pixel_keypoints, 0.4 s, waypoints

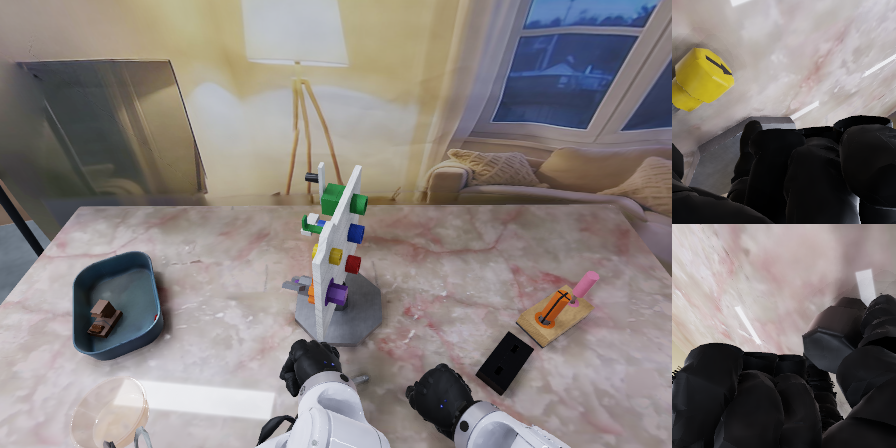R 172 328 650, 0 71 71, 31 67 -67, 33, tips -17 -127 181, -16 -175 184, -18 -134 104, -4 -136 98, 14 -135 95. L -33 278 638, 18 65 74, -38 -65 66, 56, tips -9 116 200, -3 189 189, 1 131 108, 14 131 99, 30 132 94. Camera 720, 0 -71 -71

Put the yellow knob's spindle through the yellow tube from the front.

R610733500593765483598782517t500500500l500500500 L467715574478718565491781563t500500500i500500500
